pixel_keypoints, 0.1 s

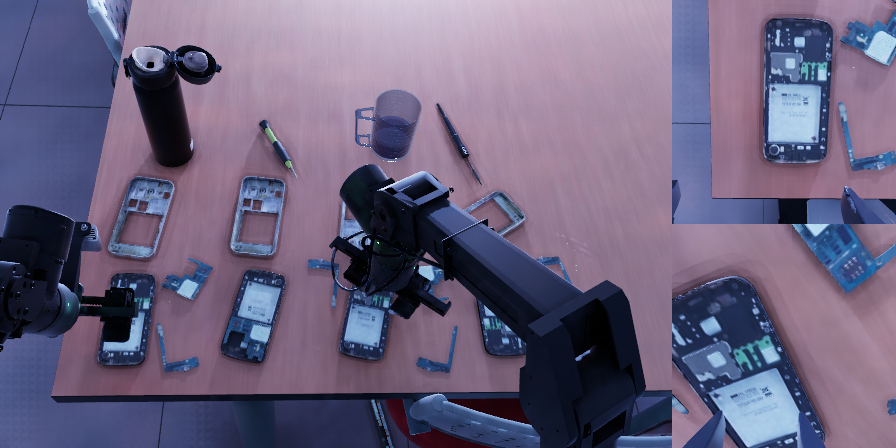R 63 106 897, -5 51 86, 81 52 -26, 33. L -309 113 782, -6 22 97, 100 4 5, 81. Camera 868, 6 -51 -86

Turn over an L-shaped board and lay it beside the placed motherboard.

R582541509555586508581617508 L209626500290642500202638500
